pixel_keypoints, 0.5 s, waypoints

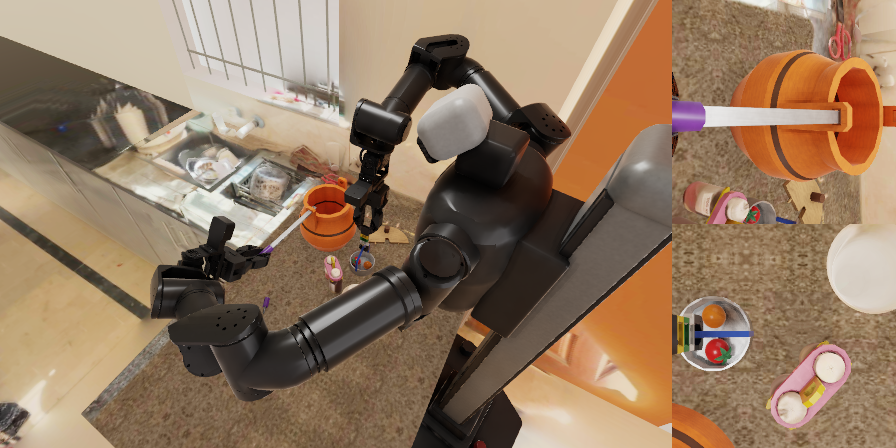R 90 16 1051, -6 74 67, -86 -38 34, 26. L -200 82 977, 49 -12 86, 80 45 -40, 19. Camera 987, 0 -66 -75

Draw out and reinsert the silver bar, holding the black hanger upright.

R536469512533517516528513507 L398557500432545504427540496
